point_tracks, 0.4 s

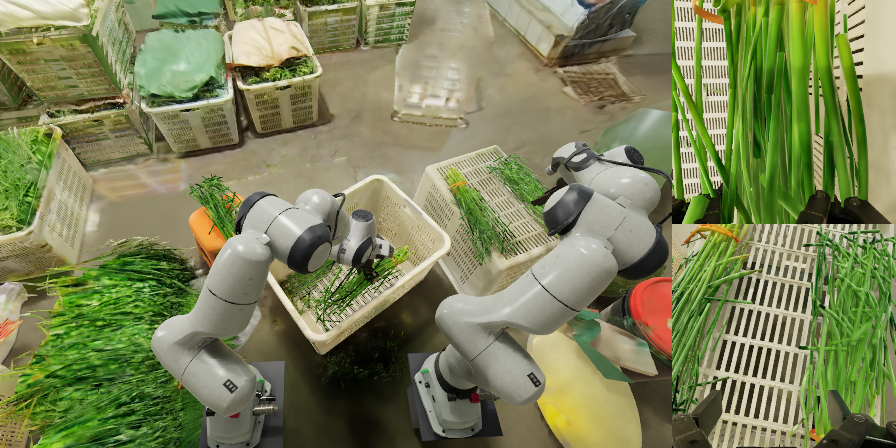R 752 -96 1280, -15 25 96, 84 -48 26, 88. L 110 208 1338, 9 68 73, 58 56 -59, 54. Camera 1144, 0 -56 -83
0: (567.0, 186.4, 1.166)
1: (531.2, 204.8, 1.267)
2: (551.4, 191.1, 1.294)
10: (363.8, 259.5, 1.251)
11: (370.9, 284.8, 1.317)
12: (358.7, 272.2, 1.360)

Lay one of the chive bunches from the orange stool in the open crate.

0: (580.5, 186.0, 1.165)
1: (543.4, 203.1, 1.269)
2: (565.3, 191.1, 1.292)
10: (363.7, 268.2, 1.303)
11: (370.3, 291.0, 1.368)
12: (364.8, 285.7, 1.392)
